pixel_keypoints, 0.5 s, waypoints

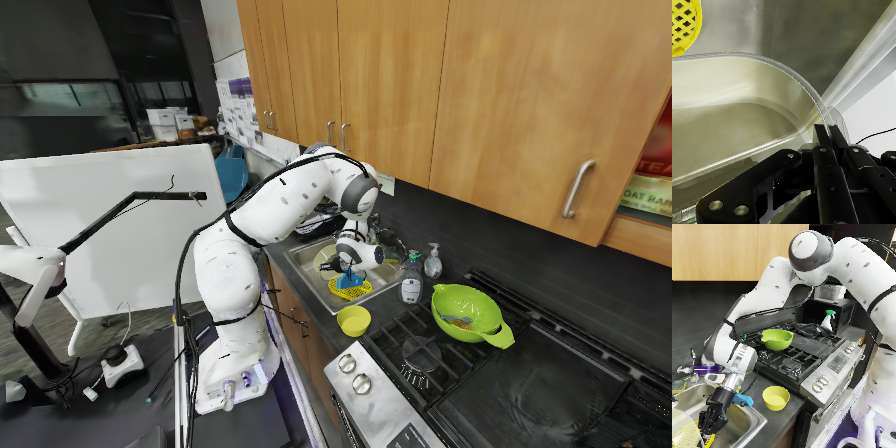R -64 202 1226, -65 25 72, -75 -5 -66, 6. Camera 763, -5 -88 -46

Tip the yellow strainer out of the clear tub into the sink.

R505563439489576436487575443
